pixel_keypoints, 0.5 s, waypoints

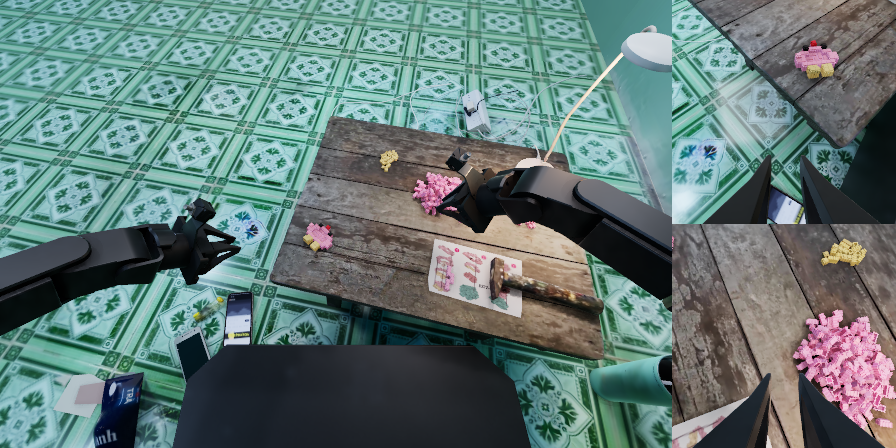R 215 -37 588, -45 5 89, 61 -71 35, 21. L -196 40 561, 62 -3 78, 56 72 -42, 22. Base. Camera 570, 0 -50 -87

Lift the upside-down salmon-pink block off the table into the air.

R771468545693494532700470537 L328542500400542502393521498 B500500501
